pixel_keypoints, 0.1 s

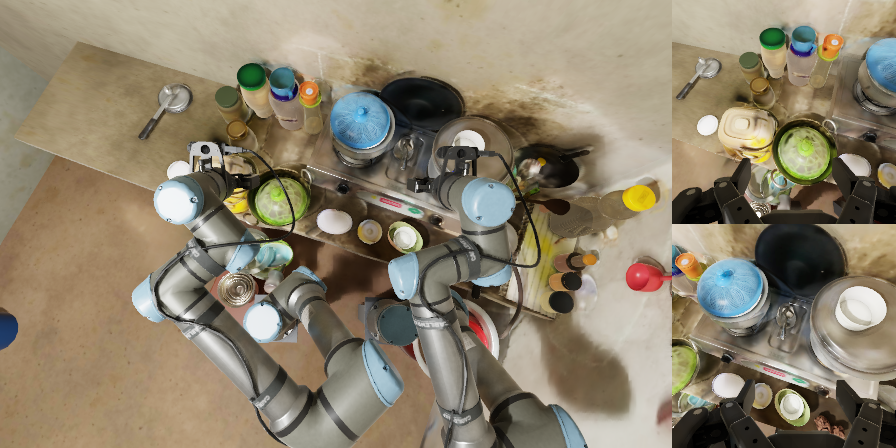R 246 -108 822, -1 -26 97, 100 2 1, 87. L -260 -123 820, 1 -29 96, 100 4 0, 88. Camera 1192, 0 -23 -97

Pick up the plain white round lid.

L376435509414426509373423509
